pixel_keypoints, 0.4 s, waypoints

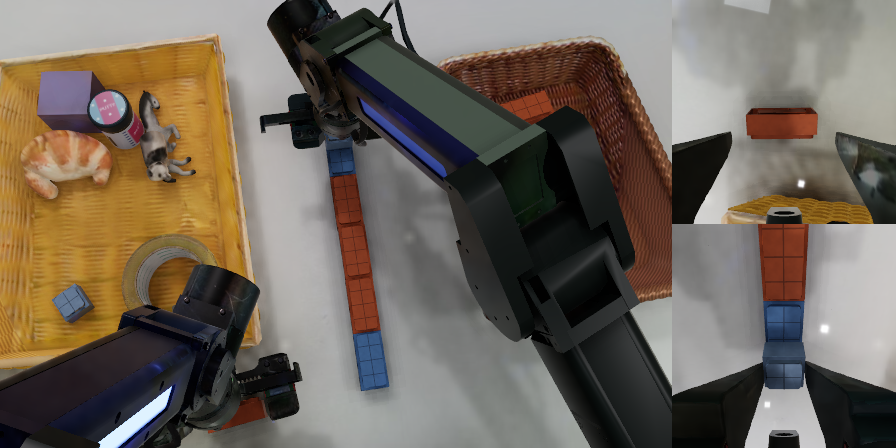R 3 -110 810, -2 10 99, -99 13 -3, 31. L -113 198 707, 4 42 91, -97 24 -7, 79. Camera 802, 0 -26 -97

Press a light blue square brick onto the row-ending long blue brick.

R505320499510360499494364500 L373749522349802519443764519
